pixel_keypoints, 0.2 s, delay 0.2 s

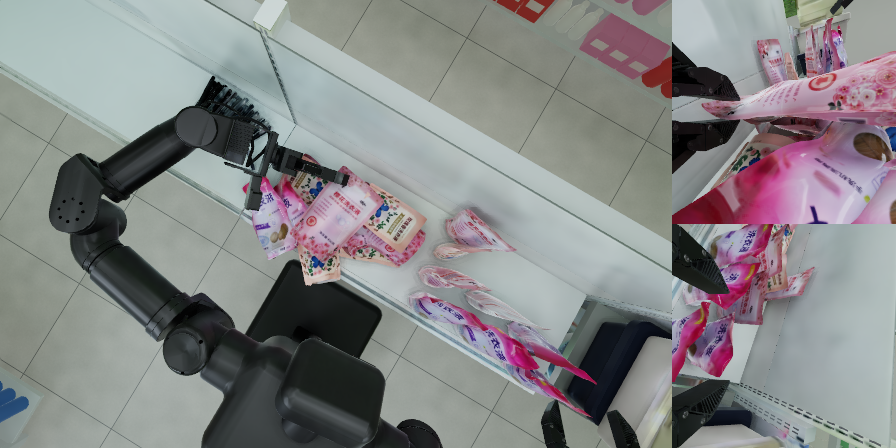R 462 329 701, 15 -76 63, 99 16 -4, 103. L 12 -108 877, 89 24 39, -32 -25 91, 24. Camera 989, 0 -8 -100

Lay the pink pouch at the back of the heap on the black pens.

L455407498502429482504430507
